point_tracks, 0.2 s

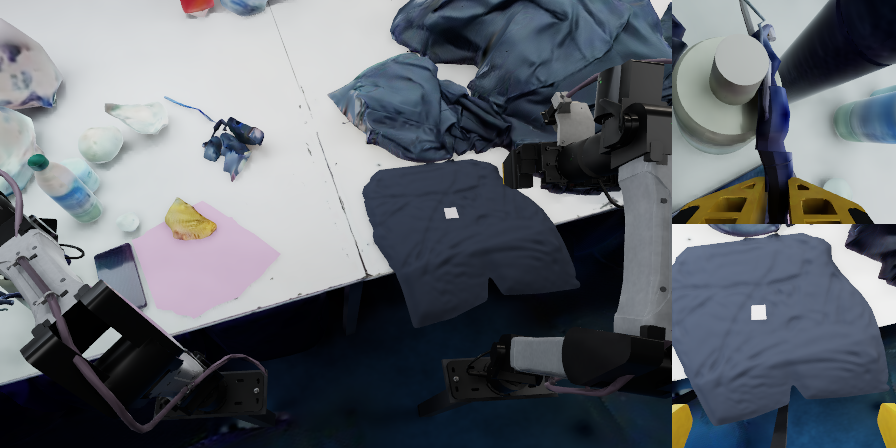R 344 -85 667, -4 4 100, 100 -4 5, 94. L -548 51 732, -54 12 83, -2 -99 13, 9. Camera 849, 0 -49 -87
0: (591.9, 158.3, 0.547)
1: (509.2, 174.1, 0.665)
2: (576.1, 171.9, 0.670)
10: (29.5, 246.9, 0.632)
11: (35.9, 243.7, 0.734)
12: (34.8, 259.8, 0.730)

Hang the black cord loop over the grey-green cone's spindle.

0: (591.9, 158.3, 0.547)
1: (509.2, 174.0, 0.665)
2: (576.1, 171.9, 0.670)
10: (31.0, 248.8, 0.636)
11: (38.3, 248.0, 0.738)
12: (37.4, 258.9, 0.735)
